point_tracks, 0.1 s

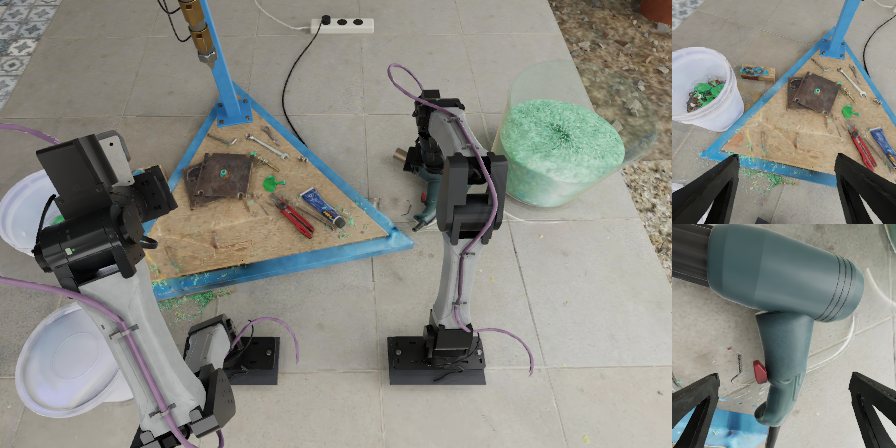R 260 -129 991, 28 40 87, 91 17 -37, 90. L -321 -51 610, -30 -29 91, 91 -36 18, 66. Camera 904, 0 -46 -89
0: (433.2, 148.2, 0.887)
1: (414.9, 172.1, 1.012)
2: (457.3, 177.3, 0.971)
10: (119.4, 211.0, 0.500)
11: (162.7, 182.7, 0.618)
12: (108.4, 201.5, 0.602)

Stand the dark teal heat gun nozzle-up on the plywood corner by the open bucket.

0: (433.1, 155.1, 0.909)
1: (415.6, 177.1, 1.034)
2: (457.2, 182.3, 0.993)
10: (118.2, 210.4, 0.497)
11: (161.0, 180.1, 0.613)
12: (106.6, 198.9, 0.597)
